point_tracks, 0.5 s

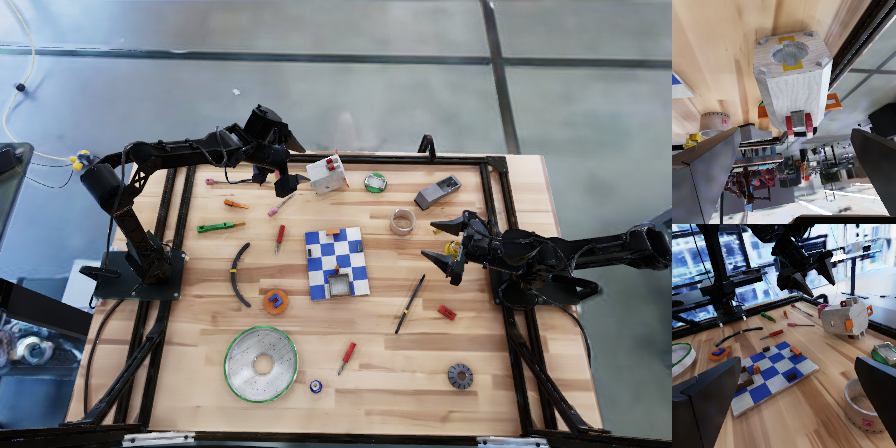R 219 35 929, -92 -25 29, 37 -74 56, 80. L -83 -153 1054, 69 10 71, -16 -94 30, 80. Camera 1024, 1 -42 -91
0: (484.5, 253.0, 0.894)
1: (425.5, 256.0, 0.901)
2: (435.9, 223.0, 0.957)
10: (266.9, 155.1, 0.969)
11: (301.6, 148.6, 1.069)
12: (307.0, 182.8, 1.039)

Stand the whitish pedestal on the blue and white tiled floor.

0: (484.5, 253.0, 0.894)
1: (425.5, 256.1, 0.901)
2: (435.9, 223.0, 0.956)
10: (267.8, 152.7, 0.981)
11: (300.4, 147.9, 1.085)
12: (307.9, 180.0, 1.050)
